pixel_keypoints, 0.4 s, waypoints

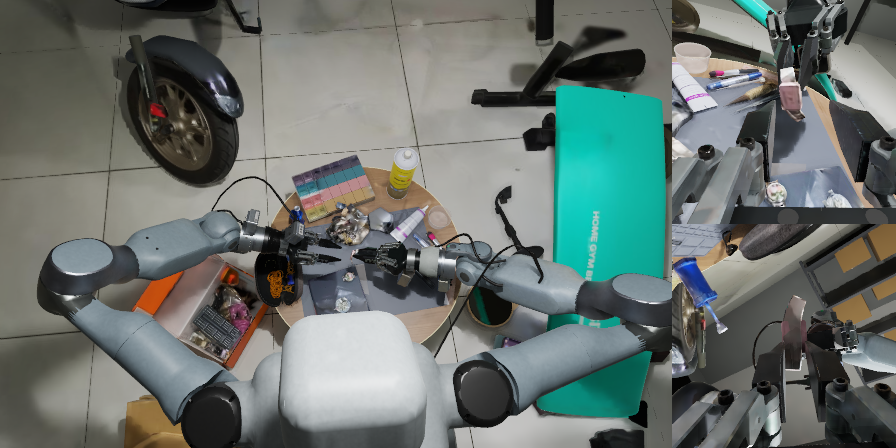R 54 77 1141, -97 -9 23, -23 66 -71, 15. L 3 74 1130, 96 19 19, -4 80 -60, 35. Camera 1258, 0 -34 -94

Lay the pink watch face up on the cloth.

R568551504521539494520550500 L457533506503556505503533501
